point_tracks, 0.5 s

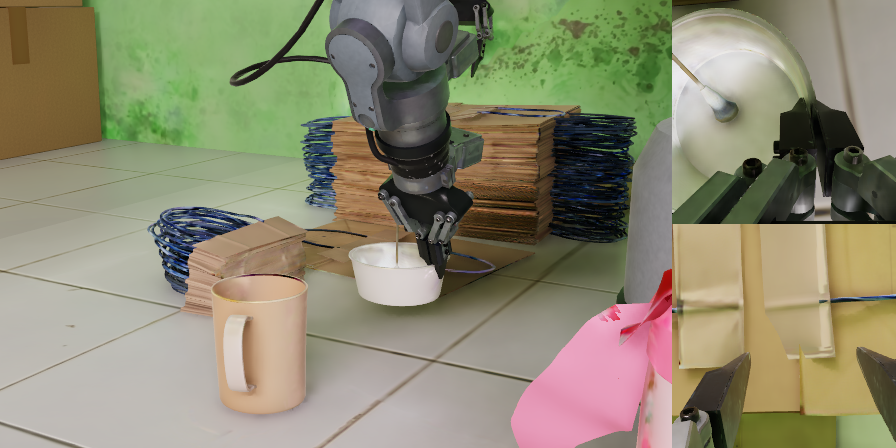R 193 -249 1525, -16 98 -7, -89 -11 44, 58. L 106 48 967, 20 72 66, 79 29 -55, 3. Camera 341, 0 -97 -23
0: (466.4, -1.2, 1.534)
1: (478.4, 71.3, 1.508)
2: (432.7, 69.4, 1.542)
10: (422.9, 182.6, 0.888)
11: (448.4, 273.8, 0.961)
12: (429.5, 266.8, 0.973)

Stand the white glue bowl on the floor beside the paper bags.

0: (466.4, -1.3, 1.534)
1: (478.6, 71.2, 1.507)
2: (432.7, 69.3, 1.542)
10: (444.2, 177.9, 0.909)
11: (466.0, 266.9, 0.983)
12: (449.7, 260.9, 0.994)
